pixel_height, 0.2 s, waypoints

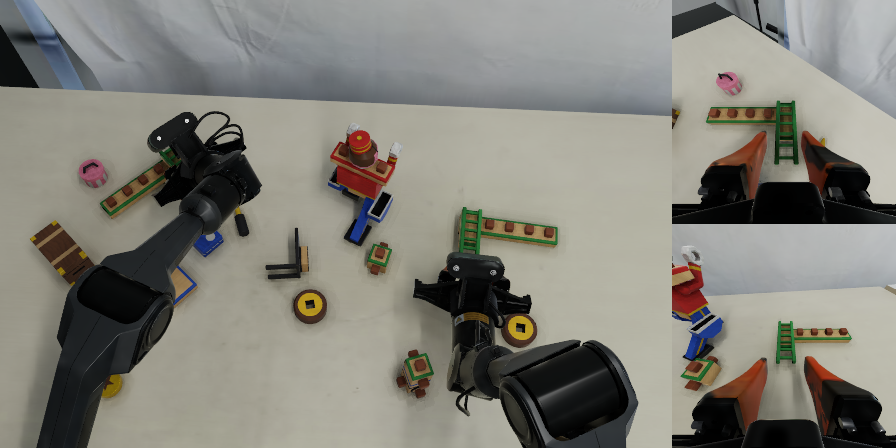R 203 925 403, 14 50 86, 99 -1 -15, 50. L -245 932 584, -47 71 52, 75 2 66, 46. Camera 989, 0 89 46, 100 0 0

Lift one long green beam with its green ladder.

R470267064500500500499 L188168070501498500501
